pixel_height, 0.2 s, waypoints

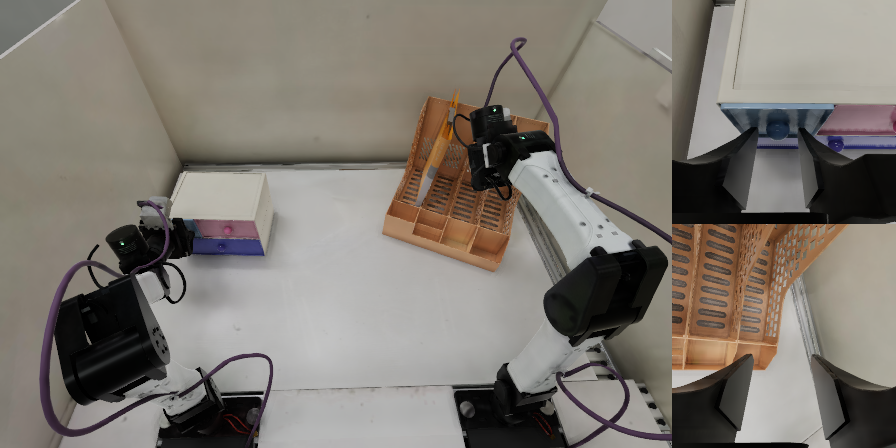R 381 532 551, 52 61 60, 84 -48 -24, 54. L -391 676 510, 3 29 96, 100 -1 -3, 40. Camera 795, 0 78 62, 100 0 0

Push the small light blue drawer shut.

R503181263500500500501 L181230125502498501499
